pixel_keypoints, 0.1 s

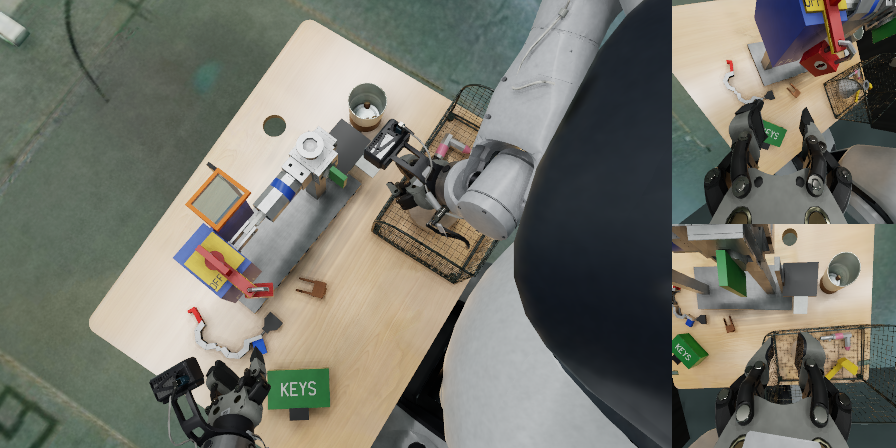R 103 -74 915, -46 -15 88, 62 -76 20, 29. L -142 213 841, -3 -55 84, 80 -52 -30, 46. Camera 1107, 0 -20 -98

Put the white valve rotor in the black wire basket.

R593461487536461483555425483 L399808500425692499391722501
